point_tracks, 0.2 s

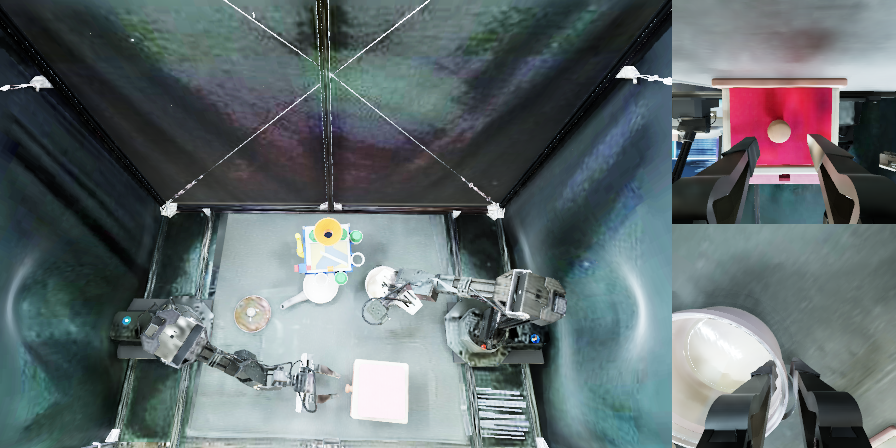R 191 235 1192, 4 43 90, 66 67 -34, 9. L -1 462 1084, 95 20 25, 8 -91 41, 40. Camera 1241, -1 -41 -91
0: (401.1, 288.2, 1.083)
1: (393.2, 295.3, 1.197)
2: (399.9, 302.1, 1.187)
10: (294.7, 381.5, 1.053)
11: (336.3, 374.2, 1.096)
12: (334.7, 396.8, 1.071)

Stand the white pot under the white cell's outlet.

0: (392.1, 283.5, 1.093)
1: (385.5, 291.6, 1.205)
2: (390.0, 296.2, 1.199)
10: (294.7, 381.5, 1.053)
11: (336.4, 374.0, 1.096)
12: (334.7, 396.9, 1.071)
